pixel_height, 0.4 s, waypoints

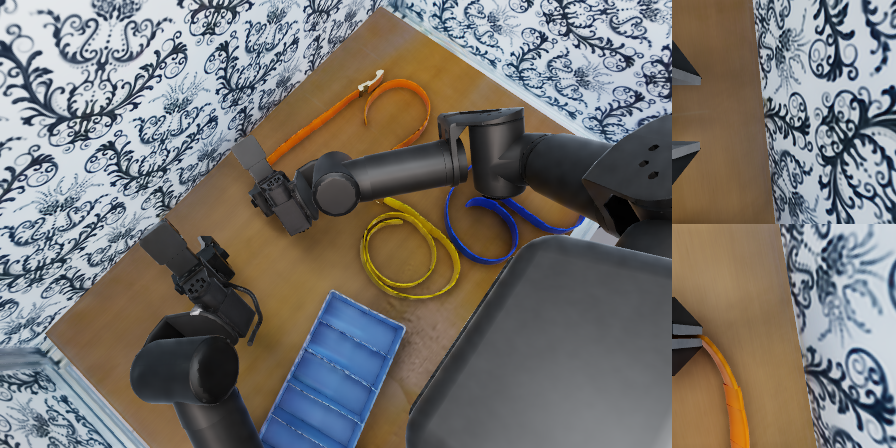R -159 810 330, -38 79 49, 79 0 61, 3. L -259 707 158, -47 71 53, 75 0 67, 44. Camera 840, 0 96 29, 100 0 0

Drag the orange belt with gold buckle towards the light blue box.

R263186033500500500539 L193253134500500500501
